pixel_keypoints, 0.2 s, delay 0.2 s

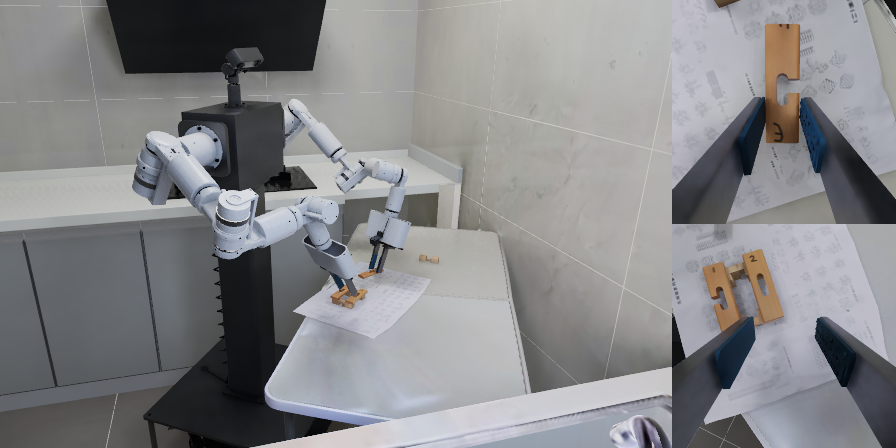R 31 187 1498, 35 73 58, 64 26 -72, 49. L 134 146 1718, -26 96 12, -64 -26 72, 27. Camera 778, 0 -94 -34

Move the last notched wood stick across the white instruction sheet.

R497551500505588498518598503 L549518502536566500543571505
